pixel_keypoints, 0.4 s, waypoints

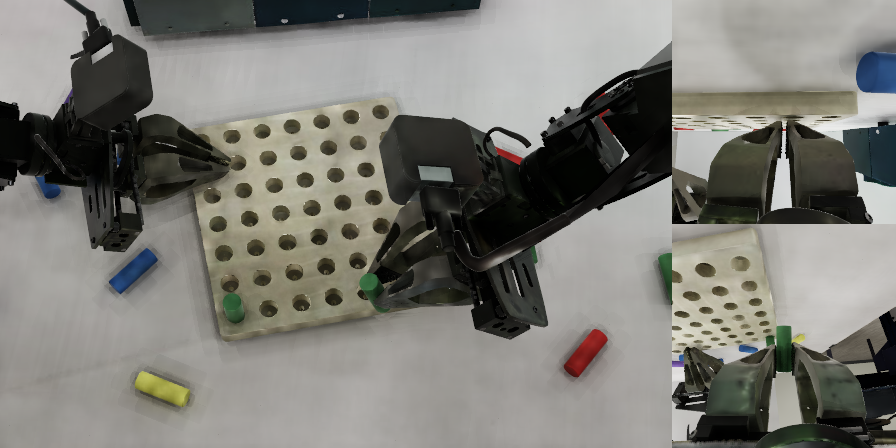R 36 44 668, -67 46 58, 12 84 -53, 12. L -100 -46 765, 82 8 57, -20 -89 41, 2. Camera 702, 0 -42 -91

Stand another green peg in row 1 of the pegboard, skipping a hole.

R631480541489570511494606522 L239406507377417511382459508
